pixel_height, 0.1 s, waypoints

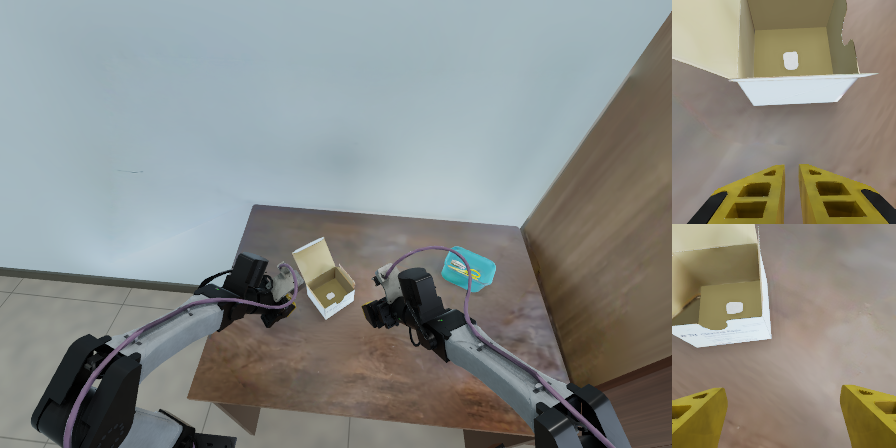R 129 749 378, -39 71 59, 85 3 52, 65. L -98 775 380, 55 76 34, 56 -3 -83, 7. Camera 864, 2 77 64, 100 -3 0

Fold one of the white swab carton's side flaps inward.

R357284096511497505498 L297297095527514460493
